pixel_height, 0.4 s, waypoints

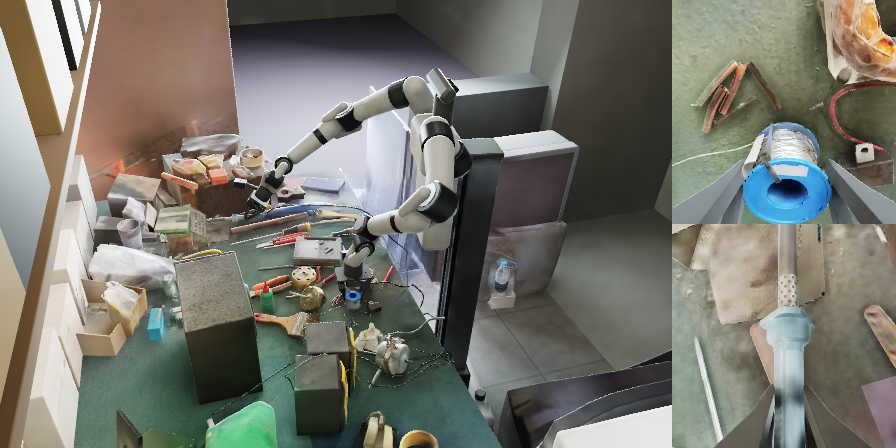R -319 1189 1787, -58 80 -15, 4 21 98, 16. L 50 1198 1367, 0 100 -1, 99 0 15, 48. Camera 1244, 0 56 83, 100 0 0

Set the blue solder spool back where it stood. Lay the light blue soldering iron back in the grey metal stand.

R240221039500504507484 L352297037501501501457
